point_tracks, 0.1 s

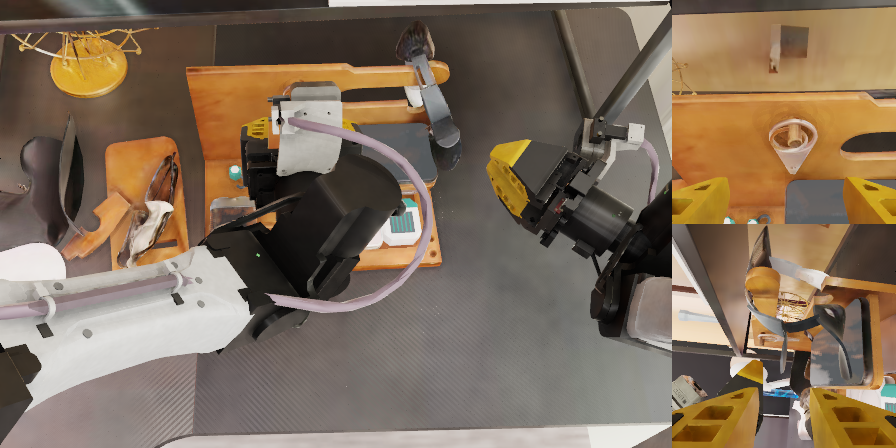R 171 -64 698, -79 -55 26, 6 35 93, 24. L -38 -95 673, -11 -75 65, 99 -5 11, 57. Camera 738, 7 -43 -90
0: (605.6, 226.5, 0.667)
1: (505.5, 152.4, 0.677)
2: (498.2, 171.3, 0.719)
10: (308.5, 218.3, 0.595)
11: (336.5, 127.0, 0.677)
12: (259.2, 129.6, 0.668)

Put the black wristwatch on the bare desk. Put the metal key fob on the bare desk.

0: (605.9, 226.3, 0.667)
1: (505.6, 152.4, 0.678)
2: (498.4, 171.0, 0.719)
10: (308.6, 217.2, 0.597)
11: (336.1, 126.3, 0.679)
12: (260.2, 128.8, 0.670)
